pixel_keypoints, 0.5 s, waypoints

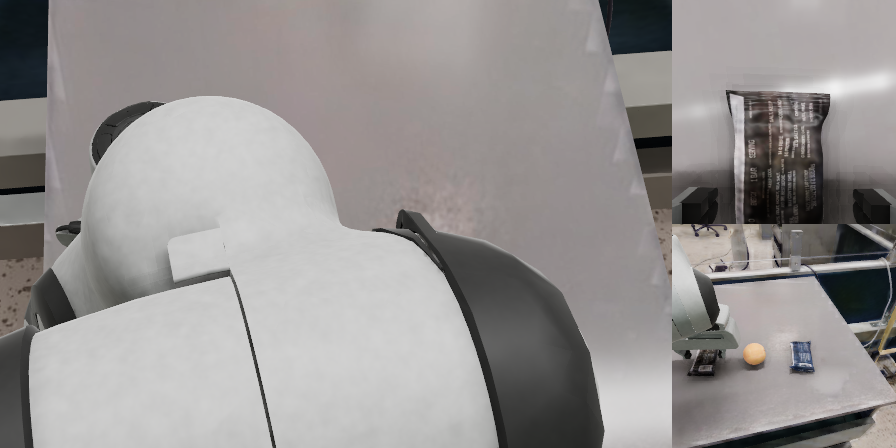R -130 58 936, 0 41 91, 100 7 -3, 77. Camera 908, 0 -41 -91

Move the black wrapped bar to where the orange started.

R340520517313590514407600515
